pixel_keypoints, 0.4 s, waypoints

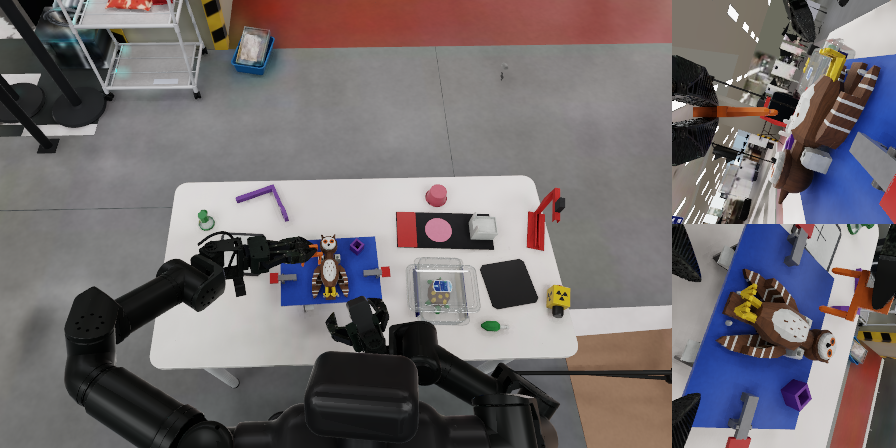R 36 213 1205, -24 -34 91, 92 -36 11, 95. L -60 62 1164, 95 -10 31, -30 -65 70, 9. Camera 1280, 1 -45 -89

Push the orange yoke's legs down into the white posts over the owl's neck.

R526655499494631499533607499 L439542535484532515485542523
